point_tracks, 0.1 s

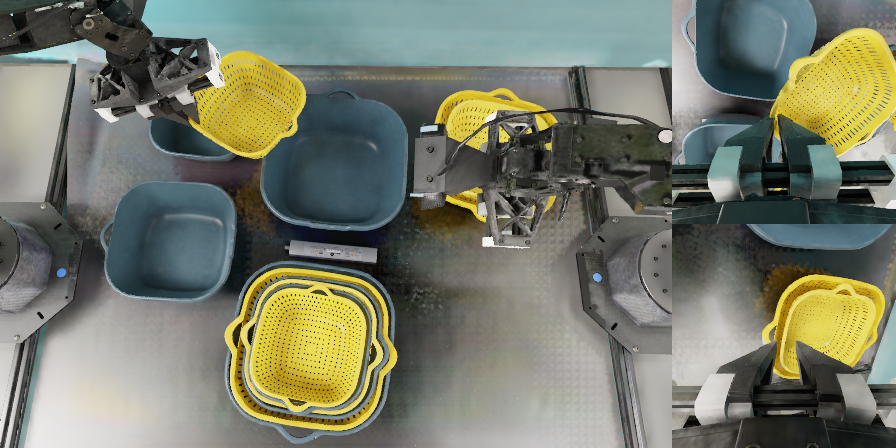R 195 -46 609, -2 8 100, 5 -100 8, 20. L -193 -147 624, 22 24 95, 96 -25 -15, 2. Camera 716, 3 -29 -96
0: (526.0, 171.0, 0.490)
1: (486.0, 203.7, 0.608)
2: (486.7, 173.3, 0.611)
10: (134.3, 61.9, 0.510)
11: (198.0, 111.0, 0.622)
12: (183.1, 115.8, 0.626)

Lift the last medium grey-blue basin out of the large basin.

0: (533.8, 169.2, 0.510)
1: (495.8, 201.4, 0.629)
2: (499.6, 172.1, 0.632)
10: (113.5, 67.6, 0.516)
11: (178.6, 110.6, 0.630)
12: (165.6, 117.0, 0.632)
